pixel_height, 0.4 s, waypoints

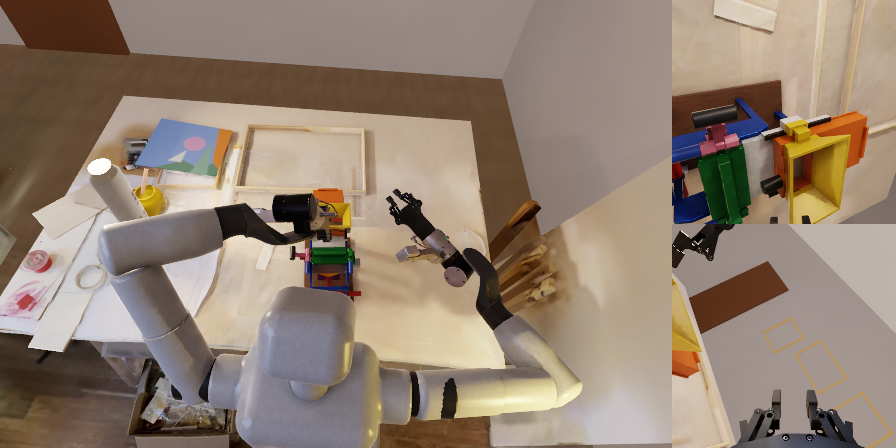R 180 855 682, -66 -28 70, 47 -88 9, 24. L 2 893 615, 25 86 44, -2 -45 89, 23. Camera 1152, 2 82 57, 100 -3 0

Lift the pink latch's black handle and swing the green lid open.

R394198297500500500501 L307234265495503497501
